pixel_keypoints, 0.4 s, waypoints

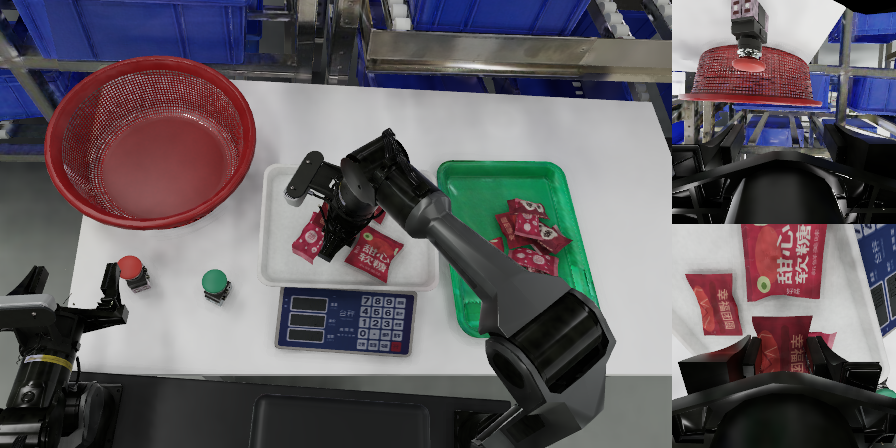R 11 -1 776, -16 29 94, -46 82 -33, 38. L -368 72 707, -8 -75 65, -100 4 -7, 86. Camera 857, 10 -40 -91

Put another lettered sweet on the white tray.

R497457518493476514478516517
